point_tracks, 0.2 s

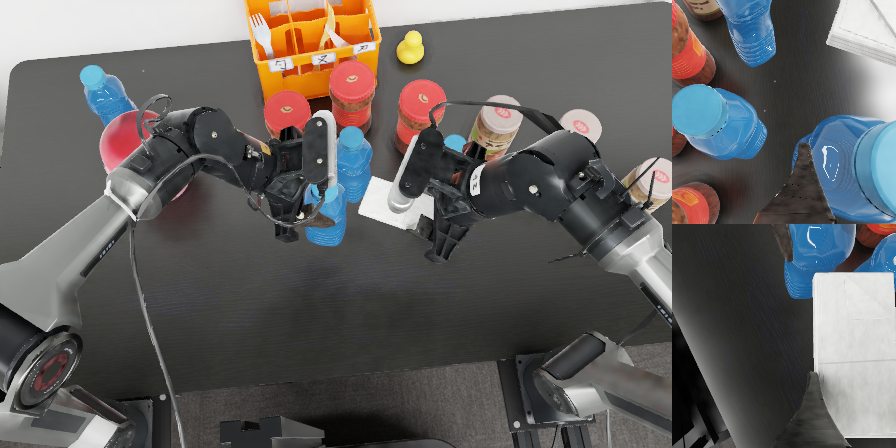R 106 -16 729, -38 15 91, 37 -88 30, 49. L -15 -31 780, 58 28 76, -1 94 -34, 53. Camera 895, -1 -34 -94
0: (482.8, 191.7, 0.619)
1: (413.8, 236.4, 0.719)
2: (432.1, 186.7, 0.739)
10: (261.8, 168.2, 0.689)
11: (323.8, 227.1, 0.768)
12: (324.9, 174.8, 0.793)

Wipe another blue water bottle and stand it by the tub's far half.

0: (483.4, 193.7, 0.618)
1: (415.2, 232.4, 0.719)
2: (429.5, 193.6, 0.735)
10: (261.3, 168.8, 0.681)
11: (326.0, 222.1, 0.761)
12: (326.7, 179.8, 0.781)
